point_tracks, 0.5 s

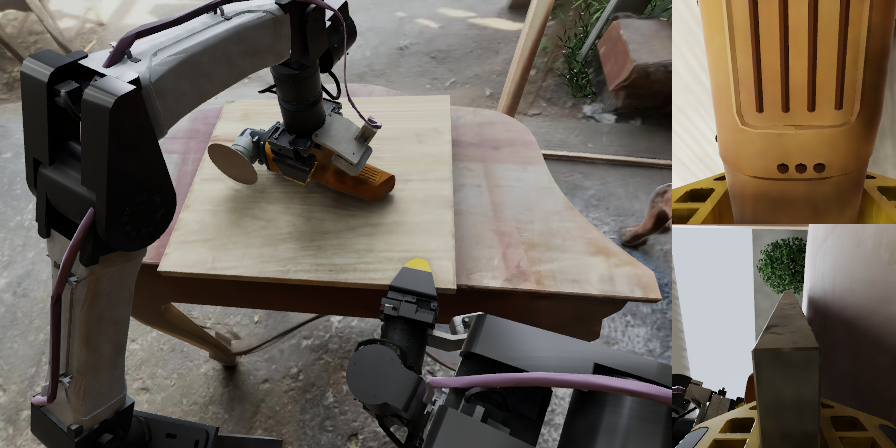R 113 63 547, 29 -83 48, 13 53 84, 17. L -36 -97 624, 8 50 86, -46 79 -42, 51. Camera 568, -9 -48 -87
0: (399.8, 357.0, 0.489)
1: (419.3, 263.9, 0.531)
2: (418.2, 276.0, 0.562)
10: (301.3, 102.4, 0.521)
11: (301.6, 178.2, 0.609)
12: (323.5, 145.3, 0.639)

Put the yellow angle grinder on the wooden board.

0: (400.4, 371.5, 0.514)
1: (420.6, 282.5, 0.557)
2: (419.3, 291.5, 0.584)
10: (321.3, 95.2, 0.517)
11: (326.0, 162.5, 0.614)
12: (335.0, 148.6, 0.626)
